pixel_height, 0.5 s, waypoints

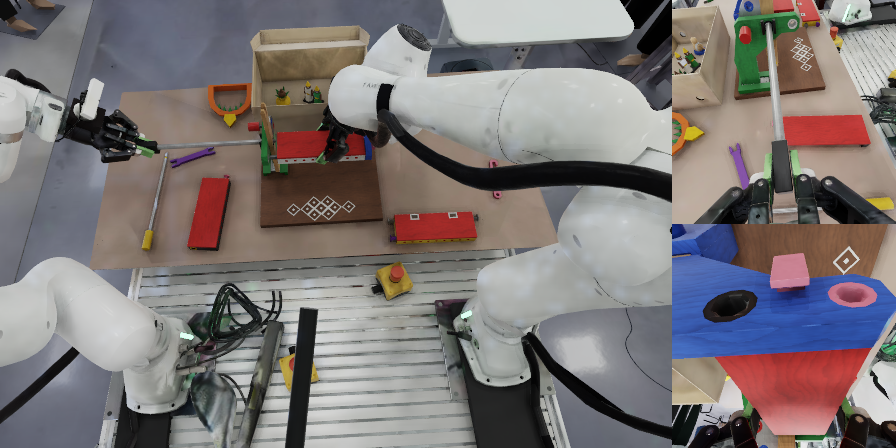R -43 765 564, -50 87 -1, 5 1 -100, 73. L -446 763 562, 77 64 3, 4 0 -100, 17. Camera 939, -1 90 43, 100 1 0

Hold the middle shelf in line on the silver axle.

R320147175500499500460 L148148176500500500483
